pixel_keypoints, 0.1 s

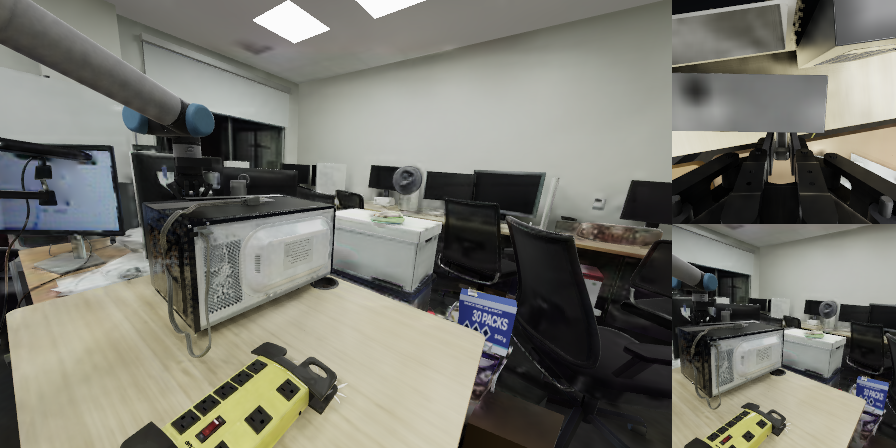R -467 -53 809, -3 98 20, -74 11 -67, 14. Camera 376, 6 -97 -22

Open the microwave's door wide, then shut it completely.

R355420472361477468355478477
